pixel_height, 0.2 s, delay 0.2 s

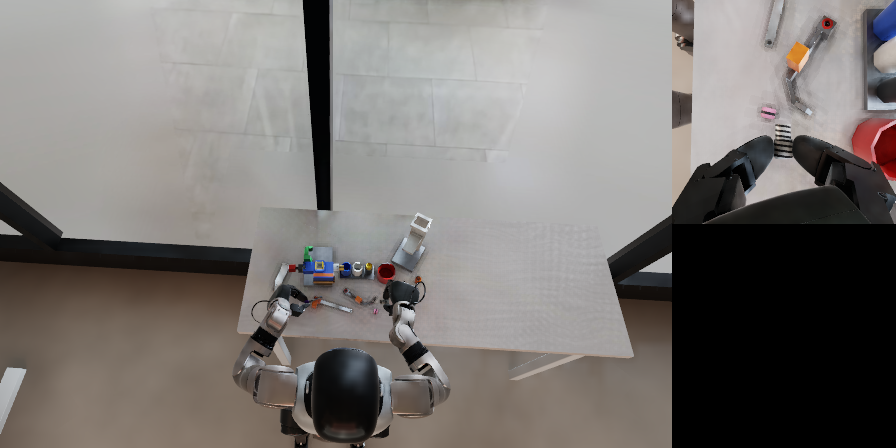R 164 1193 387, -34 94 3, 3 -2 100, 14, tips -11 72 126, -11 94 124, -47 42 59. L -86 1197 382, 76 64 -2, -33 42 85, 14, tips 5 73 122, 6 94 129, 45 42 56. Camera 1254, 1 88 48, 100 -1 0

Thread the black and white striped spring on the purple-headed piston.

R384295094499467485486i500500500 L318304073473501472486i500500500m500500500
